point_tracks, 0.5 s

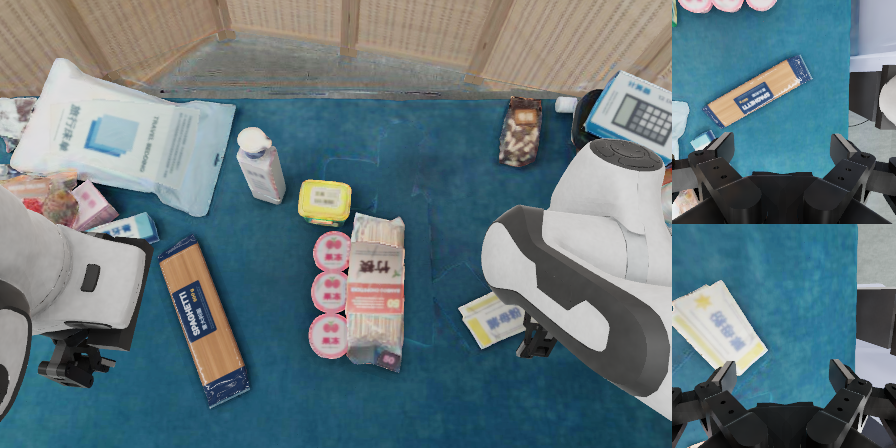R 273 150 747, -6 68 73, -11 73 -68, 85. L -243 106 555, 0 37 93, -9 92 -37, 85. Camera 873, 1 -36 -93
0: (549.9, 276.7, 0.659)
1: (515.5, 296.1, 0.783)
2: (525.3, 357.2, 0.712)
10: (60.1, 292.9, 0.443)
11: (102.6, 369.0, 0.535)
12: (126.9, 274.2, 0.574)

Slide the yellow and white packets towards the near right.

0: (531.1, 270.4, 0.736)
1: (502.3, 293.0, 0.857)
2: (509.2, 345.9, 0.782)
